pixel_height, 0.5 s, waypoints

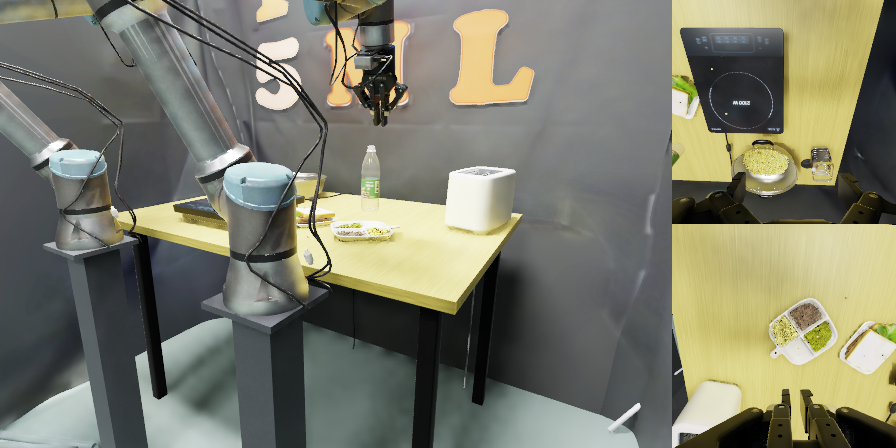R 110 -1 997, 10 94 33, -88 -8 48, 13. L -479 -113 1331, 28 87 40, -84 3 53, 88. Camera 311, 0 25 97, 100 0 0

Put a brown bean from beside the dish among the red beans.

R335194119474485510499
